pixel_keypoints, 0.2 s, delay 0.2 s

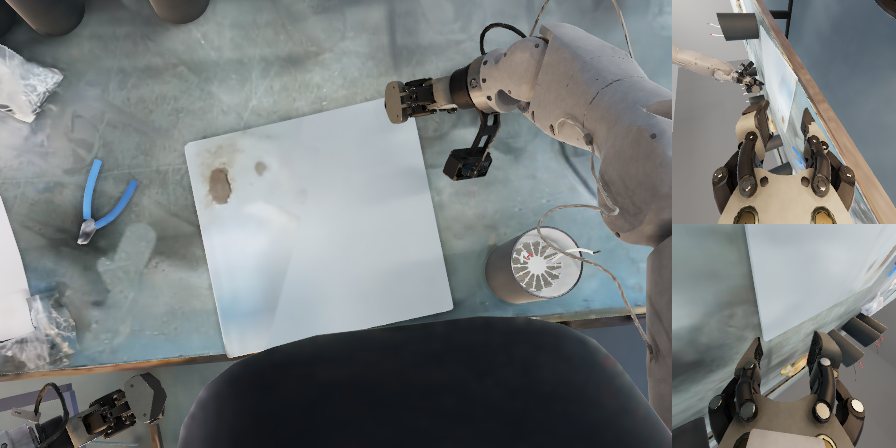R 103 -177 1015, -61 4 79, -78 16 -61, 64. L -243 227 919, 83 -35 44, -34 31 89, 40. Camera 1015, 0 -15 -99

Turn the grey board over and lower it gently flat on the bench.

R631301502589324500550328504 L230817499317755497322749501
